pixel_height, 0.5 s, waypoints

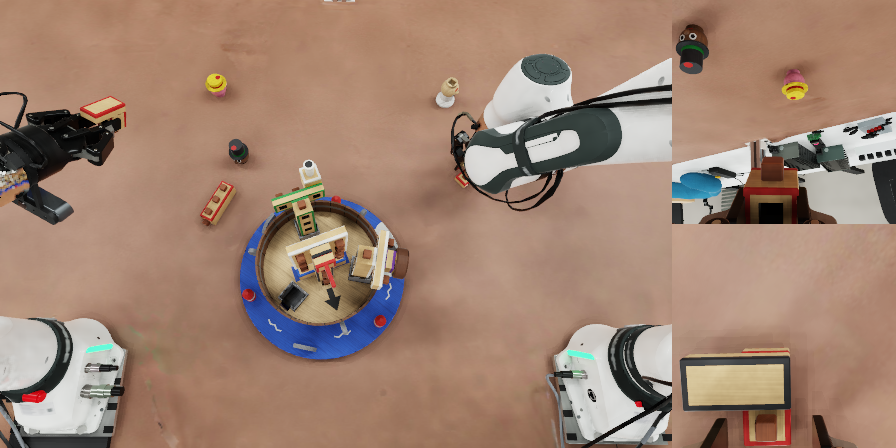R 301 818 398, 0 100 0, 64 0 -77, 55. L -396 576 384, 34 54 77, -88 -9 46, 32. Camera 849, 0 95 32, 100 0 0

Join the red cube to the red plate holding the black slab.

R466177014500500500501 L106121273500500500469
